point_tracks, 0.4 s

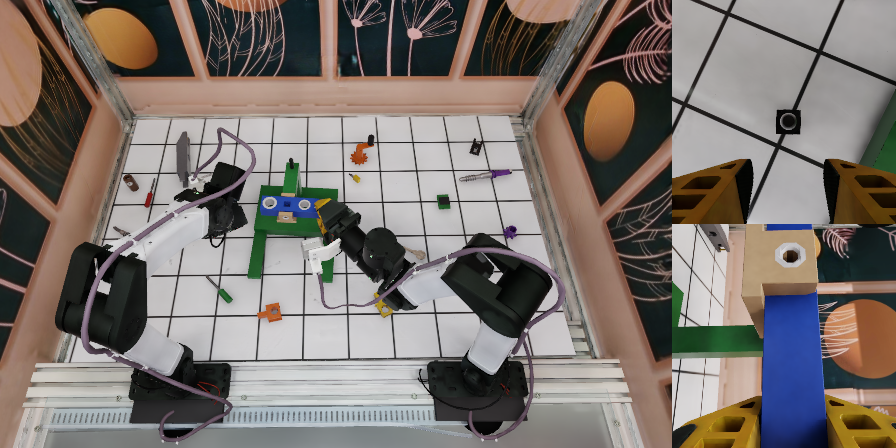R -33 -33 916, -66 -66 36, 2 -49 -87, 24. L -263 -9 1009, -22 4 98, 90 -37 21, 37. Camera 967, 1 -49 -87
0: (359.4, 247.3, 0.873)
1: (320.3, 213.8, 0.935)
2: (320.0, 202.7, 0.897)
10: (219.3, 217.4, 0.892)
11: (233.3, 215.5, 1.015)
12: (209.6, 224.6, 1.003)

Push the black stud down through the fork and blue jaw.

0: (359.3, 247.3, 0.873)
1: (320.1, 210.9, 0.925)
2: (320.0, 205.8, 0.907)
10: (218.5, 217.6, 0.908)
11: (235.2, 215.2, 1.033)
12: (206.9, 225.6, 1.018)
